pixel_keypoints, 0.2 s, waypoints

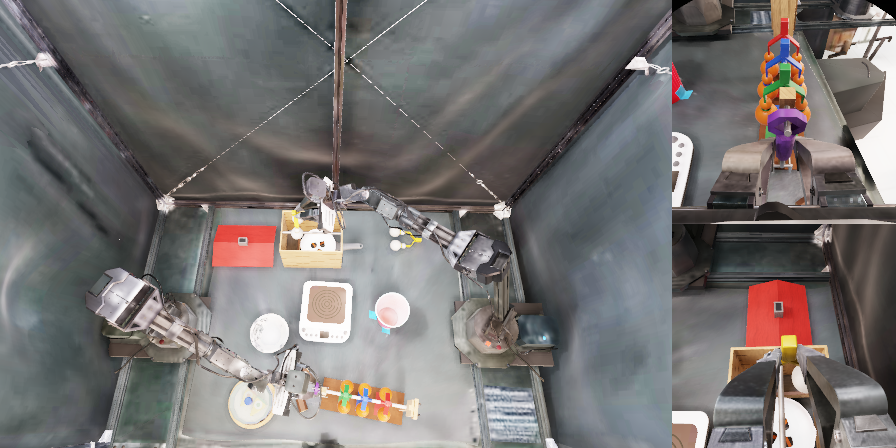R -106 -32 1097, -86 20 47, 2 -91 42, 9. L -50 429 1019, 78 42 47, -19 87 -46, 14. Camera 1233, 2 -43 -90

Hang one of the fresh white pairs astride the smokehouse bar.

R497470505461490506462481503 L442730500481752503482739497
